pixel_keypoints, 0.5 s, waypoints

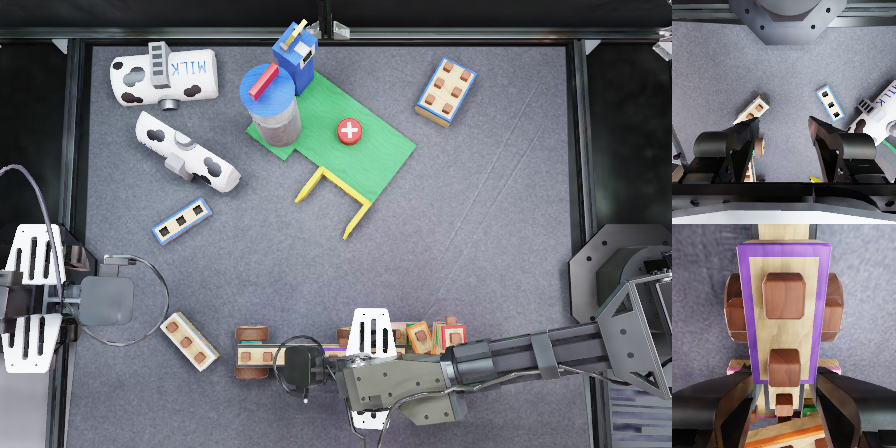R 66 197 762, 15 12 98, 1 -99 12, 31. L -314 85 633, 4 12 99, 0 -99 12, 53. Camera 844, 0 -12 -99

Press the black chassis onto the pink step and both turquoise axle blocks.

R544715493550706496550686492 L194605512253557510250650509
